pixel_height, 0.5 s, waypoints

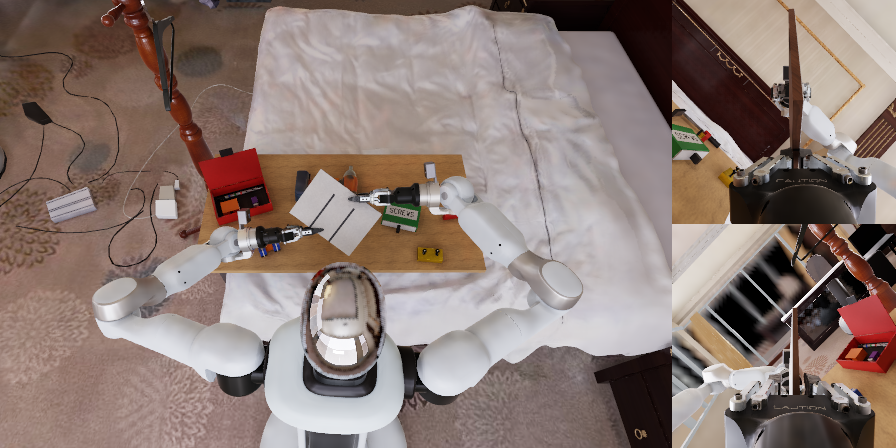R 54 954 655, -99 11 1, 8 72 69, 29. L -38 1029 593, 98 -17 5, -9 -72 -69, 8. Camera 1376, 1 86 51, 100 -1 0

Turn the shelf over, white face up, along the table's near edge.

R369197425500501500501 L320230347500500500492
